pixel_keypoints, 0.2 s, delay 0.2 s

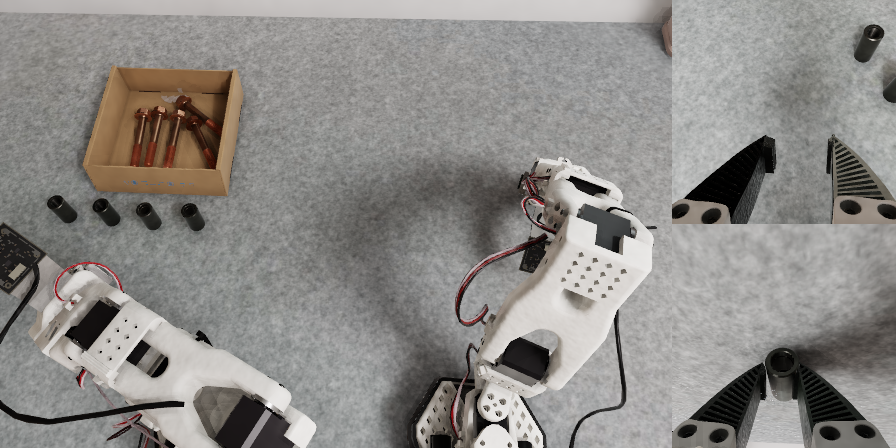R 234 -45 630, 22 -6 97, -94 -26 20, 17. L -249 64 511, -59 -2 81, 53 -77 37, 30. Camera 566, -2 -44 -90

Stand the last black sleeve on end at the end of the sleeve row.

R718435493710441497691434492 L264630500
